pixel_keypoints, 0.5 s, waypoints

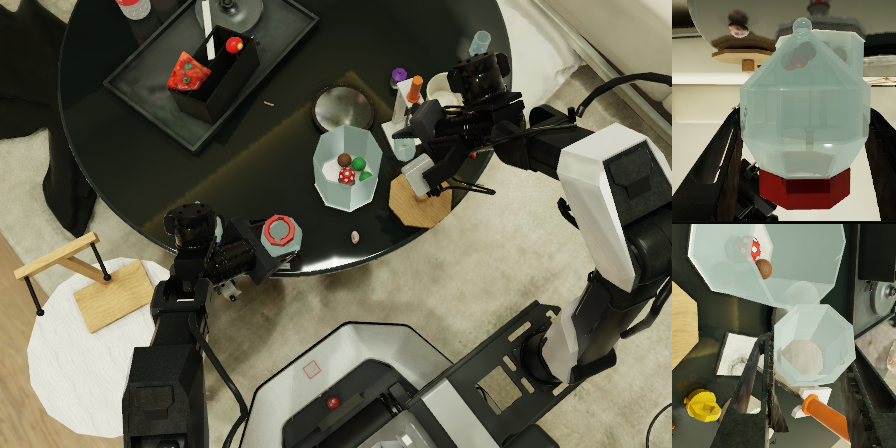R 109 -128 866, -65 0 76, -54 -71 -46, 31. L -95 22 929, 65 -31 69, -61 -76 24, 66. Camera 992, 0 -29 -96

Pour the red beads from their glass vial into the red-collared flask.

R672338554607373535602340551 L389556500432495498457543502
